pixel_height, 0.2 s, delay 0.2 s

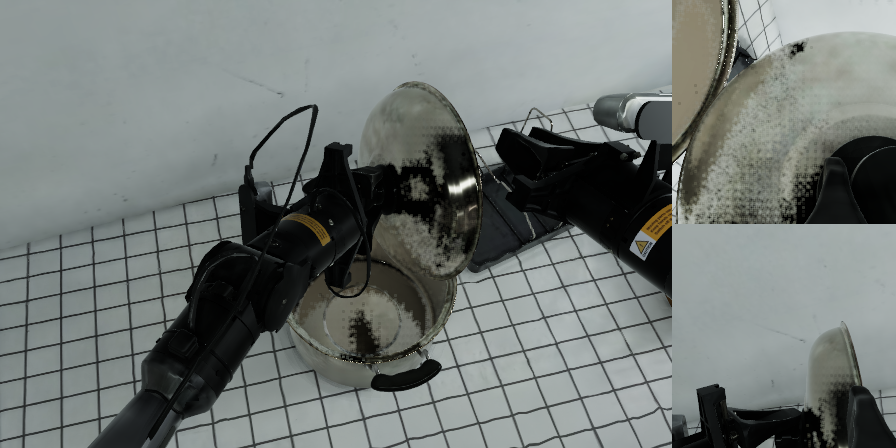R 159 414 347, -46 29 84, 86 36 35, 26. L 34 546 391, 46 47 75, 0 -85 53, 35. Camera 834, 0 84 54, 100 0 0

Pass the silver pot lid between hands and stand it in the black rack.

R481124398504501502499 L369185301504500498465
